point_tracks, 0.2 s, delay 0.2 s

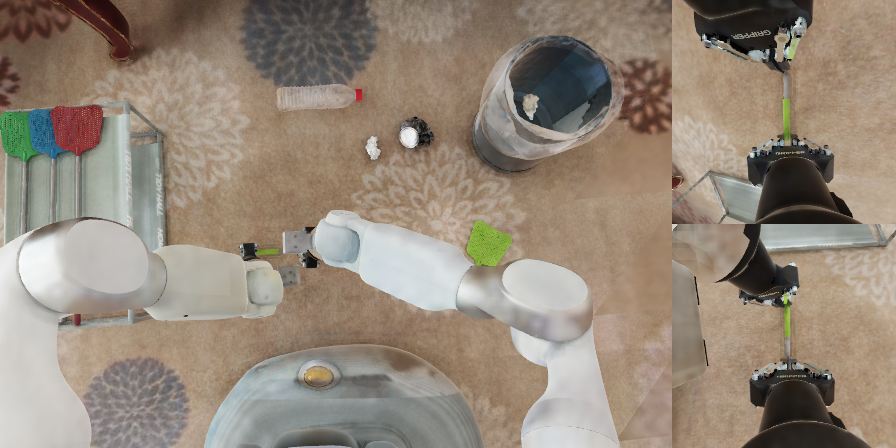R -93 67 1031, -35 14 93, -2 -99 14, 6. L -220 72 1026, -26 -15 95, 3 99 17, 12. Camera 1063, 1 -14 -99
0: (312.7, 246.5, 0.920)
1: (298.5, 256.2, 1.029)
2: (298.4, 245.6, 1.033)
10: (250.0, 265.3, 0.912)
11: (247.5, 259.4, 1.029)
12: (246.7, 247.0, 1.024)

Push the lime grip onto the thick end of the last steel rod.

0: (305.6, 247.6, 0.913)
1: (290.7, 255.8, 1.021)
2: (290.6, 247.6, 1.024)
10: (248.7, 265.8, 0.910)
11: (248.0, 262.6, 1.029)
12: (246.7, 244.3, 1.022)
